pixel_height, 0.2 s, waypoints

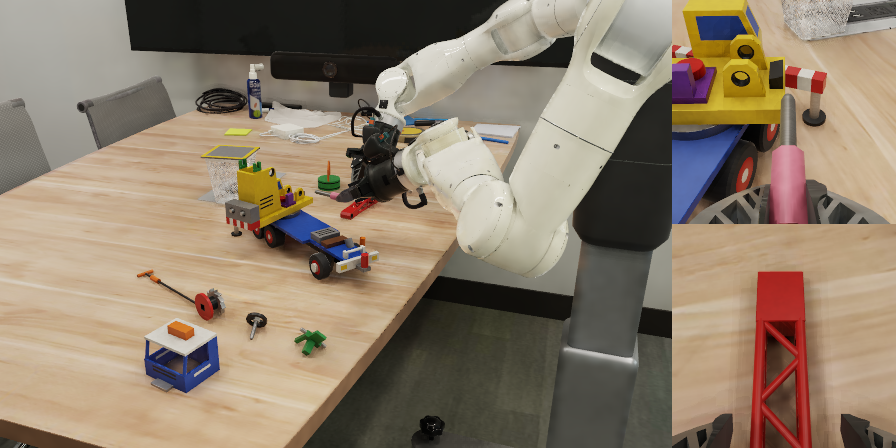R 63 500 1396, -31 80 -52, -86 0 52, 39. L 12 443 1210, -70 50 51, 59 1 81, 14. Camera 529, 0 38 93, 100 1 0

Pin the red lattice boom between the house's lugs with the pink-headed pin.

R365199019500500500501 L344199087500500500487
